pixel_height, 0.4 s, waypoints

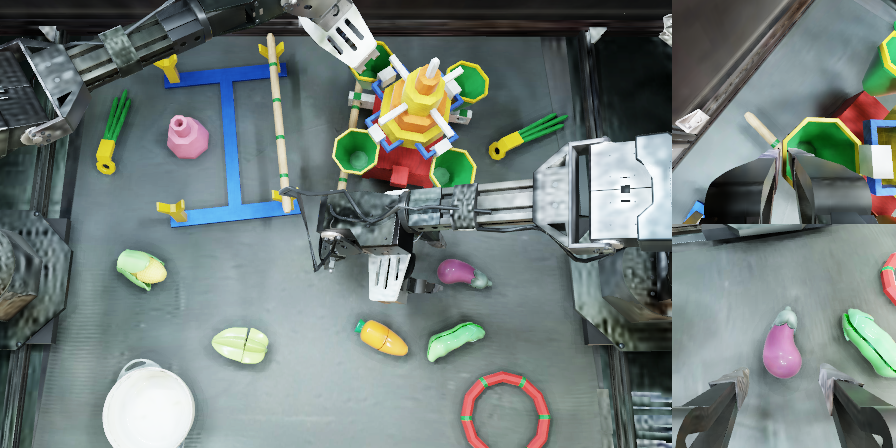R 148 854 167, 65 76 -11, -17 1 -99, 53. L 34 773 468, 44 88 20, 58 -11 -81, 4. Camera 908, 0 97 26, 100 0 0

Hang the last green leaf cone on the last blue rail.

R437266054 L357044135500500500496
